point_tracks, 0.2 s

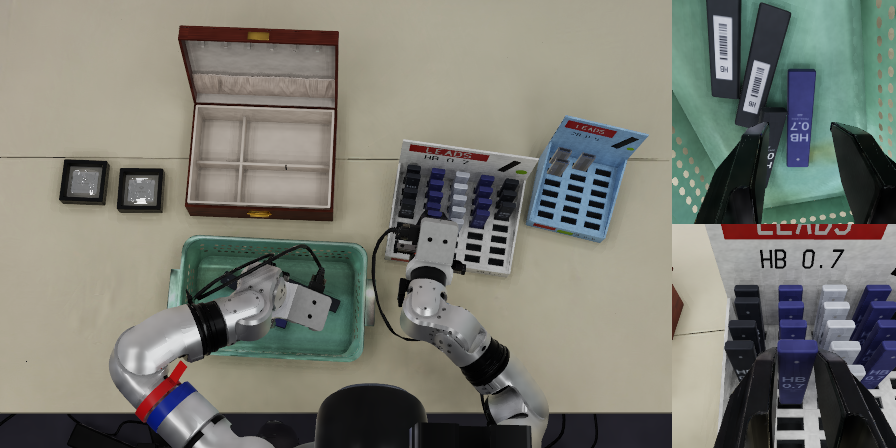R 140 -8 1303, 14 -78 62, 99 15 -4, 19. L -93 125 1325, 3 28 96, -29 92 -26, 34. Camera 1367, 0 -28 -96
0: (427.4, 286.8, 1.229)
1: (420.1, 216.1, 1.303)
2: (447.4, 220.1, 1.302)
10: (262.8, 292.6, 1.210)
11: (266.1, 327.7, 1.318)
12: (277.6, 292.4, 1.332)

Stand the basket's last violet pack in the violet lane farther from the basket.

0: (426.9, 288.1, 1.231)
1: (424.2, 217.9, 1.305)
2: (442.1, 220.4, 1.304)
10: (263.0, 293.4, 1.211)
11: (265.0, 328.5, 1.319)
12: (276.2, 293.6, 1.333)
